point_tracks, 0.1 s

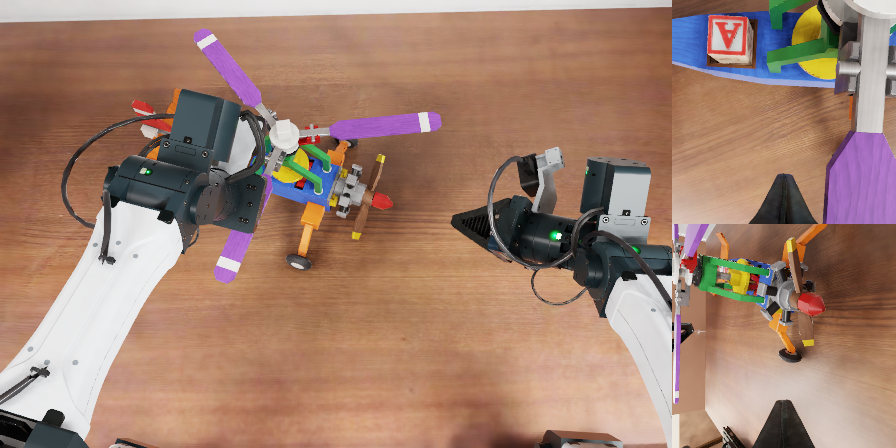R 158 -3 782, -77 -19 61, 55 29 79, 0. L -125 -35 794, 11 -4 99, 96 25 -10, 0. Camera 904, -1 -36 -93
0: (558.0, 241.6, 0.709)
1: (459.7, 218.9, 0.775)
2: (466.0, 223.6, 0.790)
10: (206.7, 195.8, 0.674)
11: (244.5, 197.8, 0.793)
12: (229.5, 194.0, 0.795)

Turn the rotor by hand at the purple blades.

0: (558.1, 241.5, 0.709)
1: (459.8, 218.9, 0.774)
2: (466.0, 223.6, 0.790)
10: (209.3, 194.7, 0.648)
11: (250.1, 196.5, 0.765)
12: (234.8, 192.0, 0.768)
